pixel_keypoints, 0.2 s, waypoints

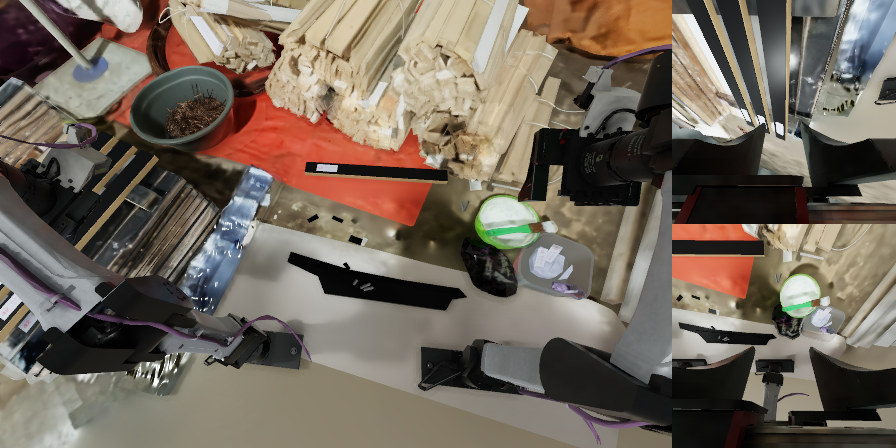R 354 -47 477, 9 -4 99, 99 8 -9, 87. L -472 12 484, -29 19 94, 84 52 15, 55. Camera 749, -5 -41 -91

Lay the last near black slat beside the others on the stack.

R777449499680454500749461499 L163494446248531464197492455
